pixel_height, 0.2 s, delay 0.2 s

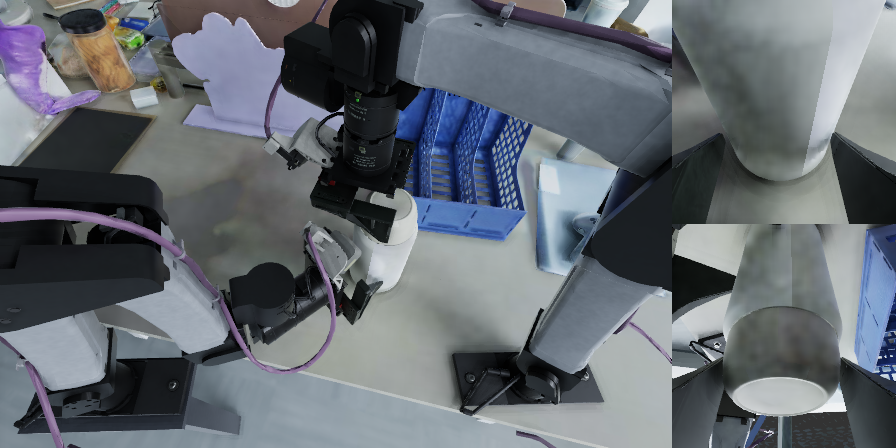R 79 374 277, 3 100 0, 33 -1 94, 83. L 52 496 253, 78 10 62, 63 0 -78, 79. Camera 555, 2 83 56, 100 -2 0

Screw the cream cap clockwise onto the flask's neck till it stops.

R381211180500543502459 L360265060500498500499
